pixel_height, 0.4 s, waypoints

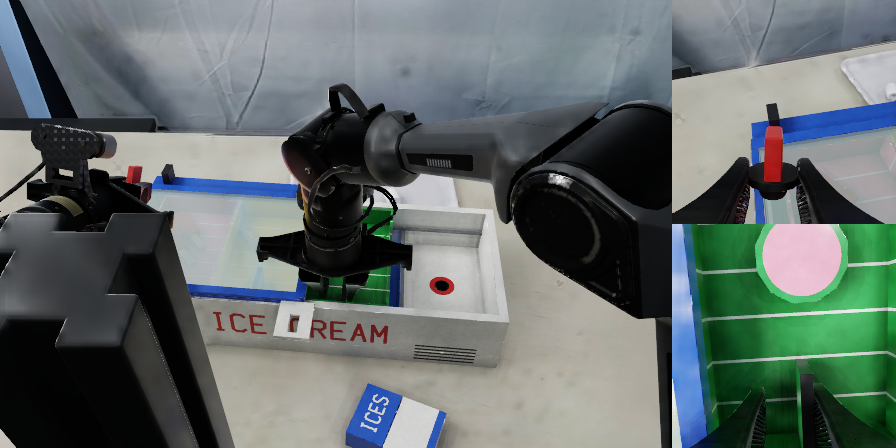R 2 514 467, 4 99 17, 99 -3 -11, 23. L -246 447 566, 19 40 90, 97 10 -24, 25. Camera 592, 0 66 75, 100 0 0

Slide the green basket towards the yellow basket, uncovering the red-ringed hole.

R328285080501499503498 L132189145500500500490
